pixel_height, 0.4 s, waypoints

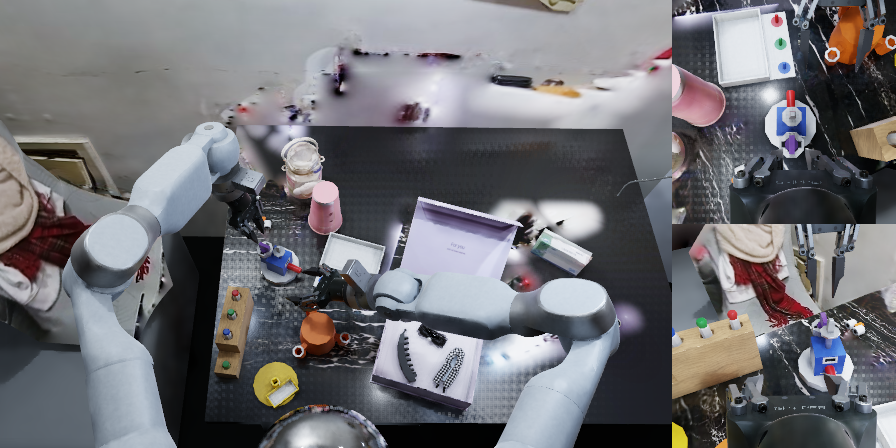R -78 1250 538, -72 60 34, 46 6 89, 73. L -165 1211 645, 23 97 -11, -43 0 -90, 27. Camera 1344, 1 87 49, 100 -1 0

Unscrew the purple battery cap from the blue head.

R304268064517495518501 L259236134500500500501
